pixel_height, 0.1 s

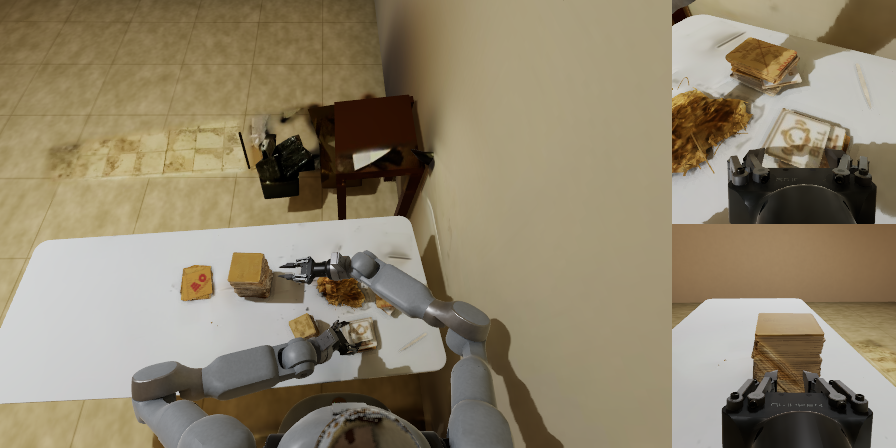R -174 1143 440, -95 31 7, 7 0 100, 30. L 81 1235 255, 58 72 38, 55 0 -84, 74. Camera 1274, 1 88 48, 100 -1 0

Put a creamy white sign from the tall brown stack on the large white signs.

R281272131500500500499 L355335029499501500459
